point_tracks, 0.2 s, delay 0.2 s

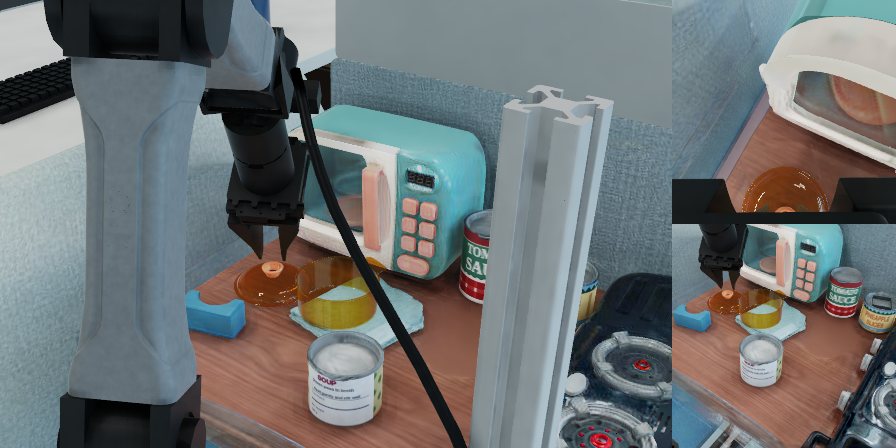R -70 29 917, 6 50 87, 99 7 -11, 24. Camera 511, 0 -88 -48
0: (255.7, 192.7, 0.813)
1: (252.3, 249.1, 0.919)
2: (291.5, 252.1, 0.914)

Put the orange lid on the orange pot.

0: (255.3, 203.5, 0.815)
1: (256.3, 262.4, 0.919)
2: (285.5, 264.7, 0.915)
